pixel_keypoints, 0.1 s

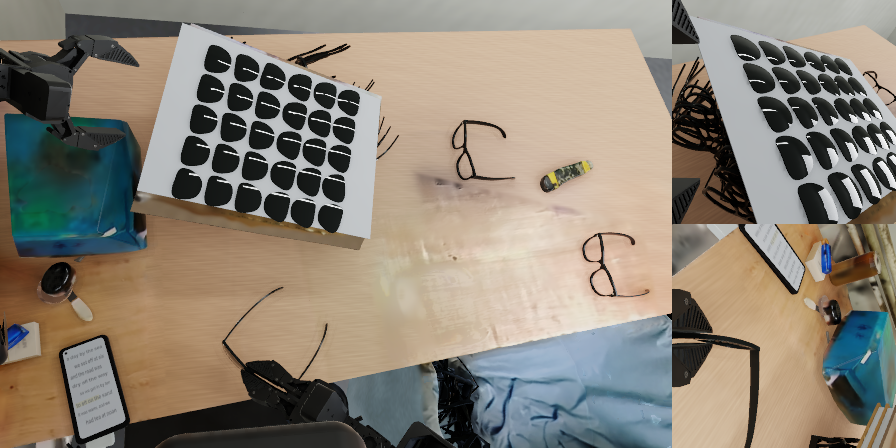R -145 257 789, -81 -25 53, 53 -70 48, 9. L -321 -200 739, 52 -12 85, -34 88 33, 108. Camera 900, 19 -32 -93

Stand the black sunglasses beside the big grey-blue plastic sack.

R492765498434723503442708497 L226301500295371500310256500
